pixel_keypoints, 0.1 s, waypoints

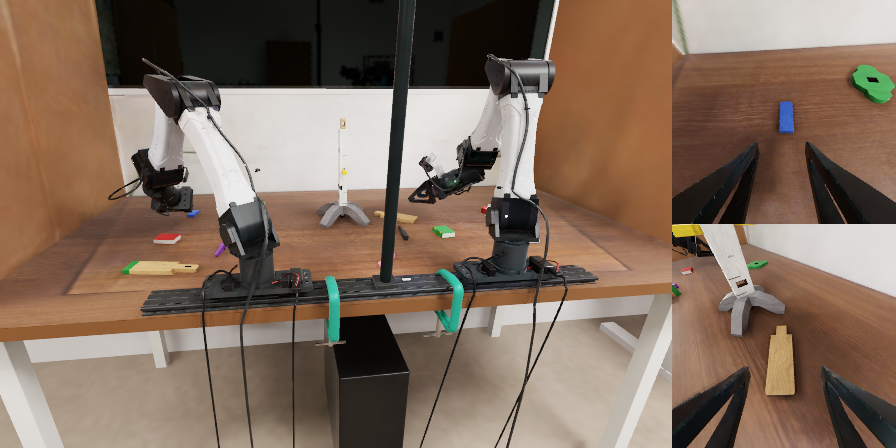R 242 -84 1066, -77 31 56, 49 -26 83, 73. L -458 -53 1059, -7 21 97, 100 -1 7, 49. Camera 378, 0 -93 -36

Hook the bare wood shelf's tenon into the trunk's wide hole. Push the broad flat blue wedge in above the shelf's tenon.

R618445495575473498583464492 L335459515365476513339477515
